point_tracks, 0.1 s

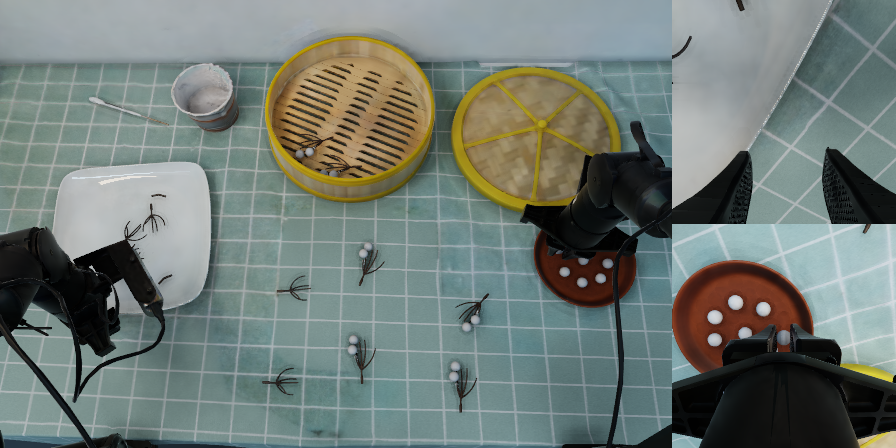R 314 33 856, 3 38 93, -93 -33 16, 13. L -308 121 808, 2 38 93, 55 77 -33, 36. Camera 855, -3 -38 -92
0: (591.0, 213.8, 0.745)
1: (571.9, 251.5, 0.853)
2: (548.7, 243.7, 0.859)
10: (63.8, 290.5, 0.697)
11: (112.1, 333.3, 0.799)
12: (94.2, 298.6, 0.817)

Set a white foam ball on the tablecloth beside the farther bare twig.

0: (589.7, 208.6, 0.732)
1: (568.6, 247.2, 0.841)
2: (548.9, 240.5, 0.845)
10: (63.5, 290.5, 0.697)
11: (112.0, 333.5, 0.799)
12: (93.9, 298.5, 0.817)
